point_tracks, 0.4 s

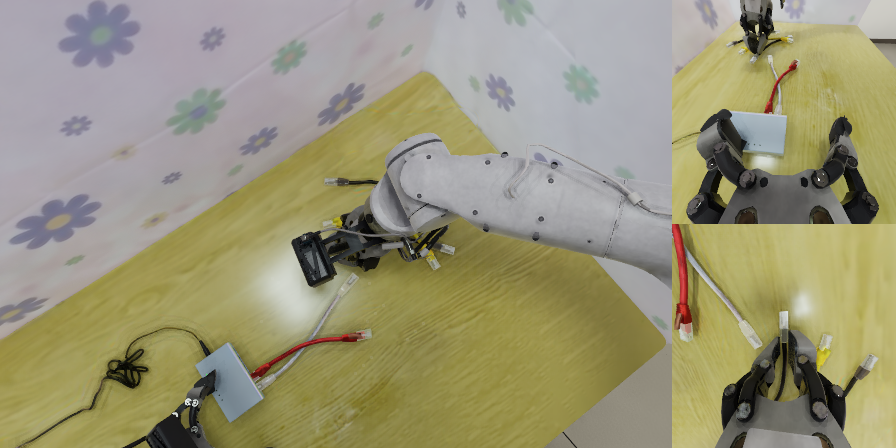R 9 50 755, -42 41 81, -40 -89 24, 10. L -125 260 664, 73 -56 39, 66 72 -22, 120. Camera 758, -1 -26 -96
0: (378.4, 224.6, 0.658)
1: (345.6, 263.5, 0.752)
2: (338.1, 246.6, 0.759)
10: (173.9, 472.3, 0.618)
11: (278.9, 448.4, 0.649)
12: (217.7, 368.7, 0.679)

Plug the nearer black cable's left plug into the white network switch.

0: (369.9, 230.7, 0.612)
1: (335.1, 268.5, 0.707)
2: (329.7, 256.6, 0.712)
10: (177.1, 476.9, 0.626)
11: (280.6, 454.4, 0.661)
12: (221.2, 375.2, 0.694)
